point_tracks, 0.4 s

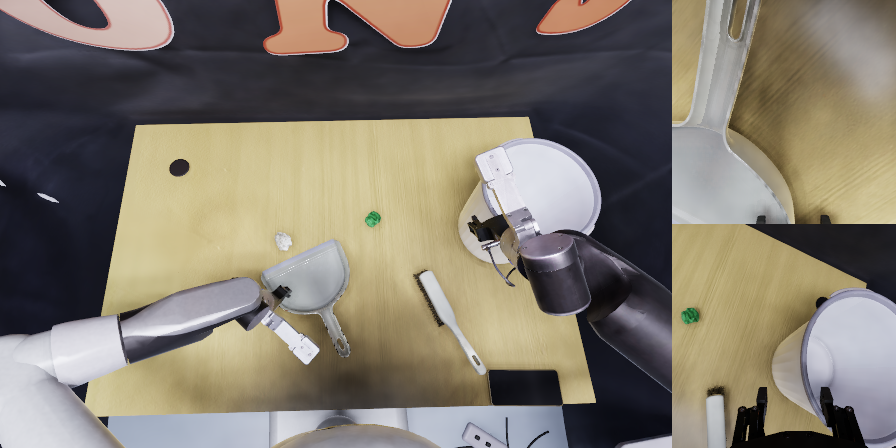R 285 -14 701, 10 -30 95, 91 -37 -21, 51. L -141 195 936, 11 22 97, -65 76 -10, 53. Camera 982, 0 -35 -94
0: (515.3, 238.3, 0.587)
1: (473.3, 223.4, 0.708)
2: (512.1, 208.9, 0.693)
10: (263.6, 303.3, 0.820)
11: (268.1, 315.6, 0.933)
12: (287.8, 292.5, 0.940)

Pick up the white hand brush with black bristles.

0: (515.4, 238.4, 0.587)
1: (473.0, 223.4, 0.708)
2: (512.3, 208.7, 0.693)
10: (253.8, 302.2, 0.770)
11: (259.8, 315.3, 0.883)
12: (280.6, 291.0, 0.890)
